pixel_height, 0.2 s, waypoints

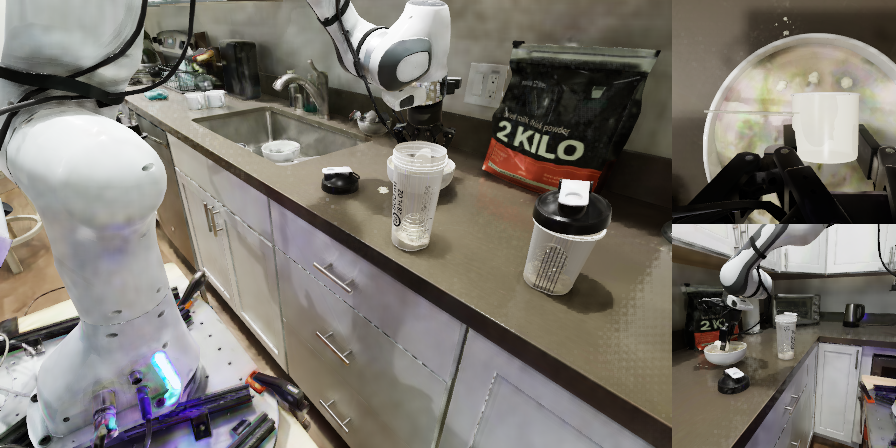R 211 315 833, 14 96 25, 90 -2 -43, 45. Camera 387, 0 51 86, 100 1 0

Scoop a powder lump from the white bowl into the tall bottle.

R422162069500499500459
